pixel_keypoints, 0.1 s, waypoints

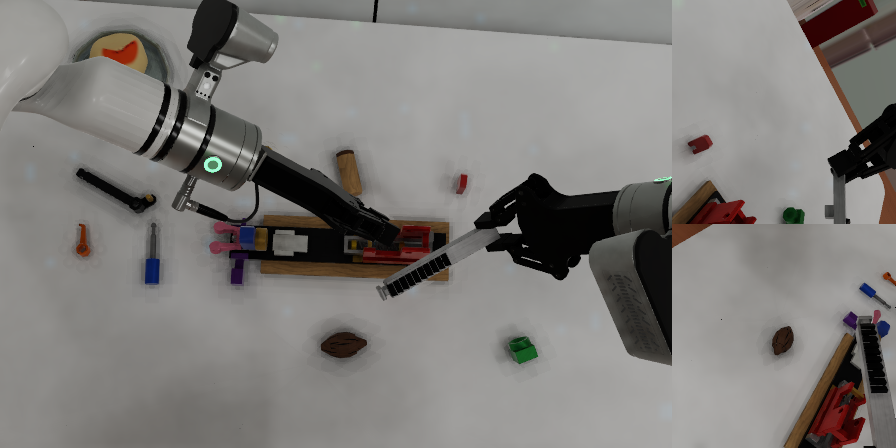R 140 6 769, -61 6 79, -44 -85 -28, 16. L 37 2 761, 77 39 51, 36 39 -85, 16. Camera 910, 0 -21 -98

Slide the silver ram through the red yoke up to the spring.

R823485496708524496702490507 L432416500550515502535494497
